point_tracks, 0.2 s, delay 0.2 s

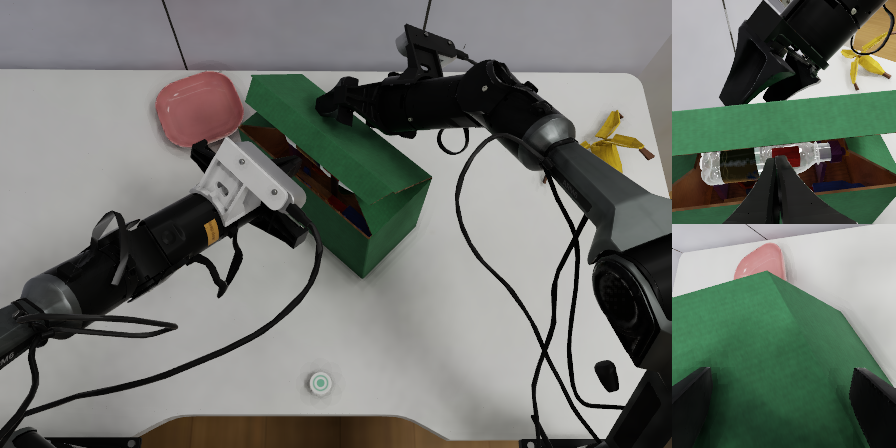R 18 -146 786, -66 -7 74, 74 6 67, 85. L -53 -67 709, 62 -45 64, 73 63 -26, 0. Camera 856, 1 -39 -92
0: (420.4, 104.2, 0.696)
1: (318.8, 103.7, 0.751)
2: (377.6, 118.6, 0.821)
10: (214.3, 211.7, 0.632)
11: (296.7, 171.7, 0.706)
12: (284.5, 161.3, 0.711)

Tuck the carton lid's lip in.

10: (212.3, 207.7, 0.626)
11: (296.7, 164.9, 0.697)
12: (284.4, 154.4, 0.702)
